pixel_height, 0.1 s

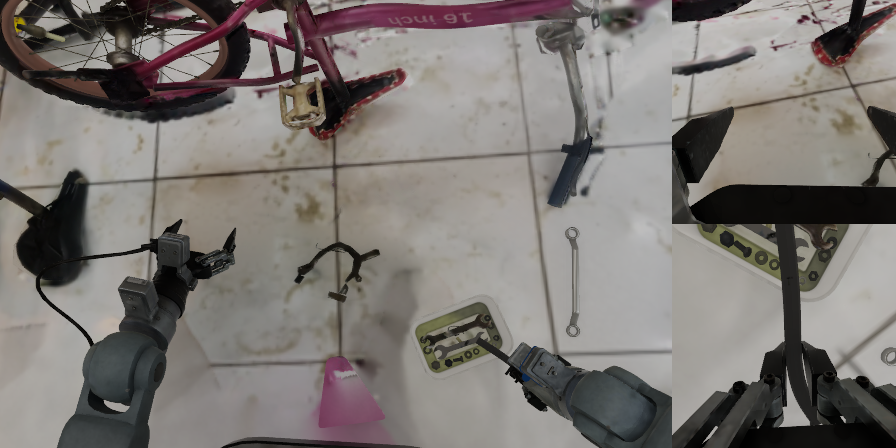R 237 990 -54, -10 99 9, 62 -1 79, 14. L -328 838 208, 14 56 82, 98 1 -18, 101. Camera 1084, -11 97 23, 99 12 0

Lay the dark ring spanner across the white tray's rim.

R508369095502518500486
